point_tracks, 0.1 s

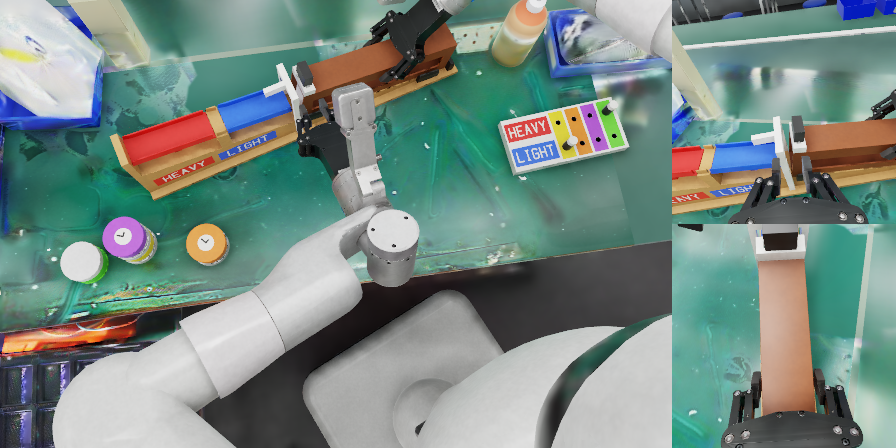R 72 -264 943, -62 45 64, -41 -88 22, 54. L -30 -158 839, -38 -74 55, 93 -32 20, 23. Camera 948, 0 -22 -97
0: (436.5, 7.0, 0.866)
1: (391.5, 77.9, 0.935)
2: (371.6, 39.6, 0.951)
10: (347.8, 171.1, 0.772)
11: (328.9, 108.2, 0.843)
12: (300.9, 116.8, 0.834)

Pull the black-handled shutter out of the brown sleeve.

0: (436.2, 8.2, 0.868)
1: (388.8, 74.2, 0.938)
2: (373.7, 45.4, 0.951)
10: (352.3, 160.6, 0.776)
11: (331.1, 99.4, 0.846)
12: (303.9, 108.0, 0.837)
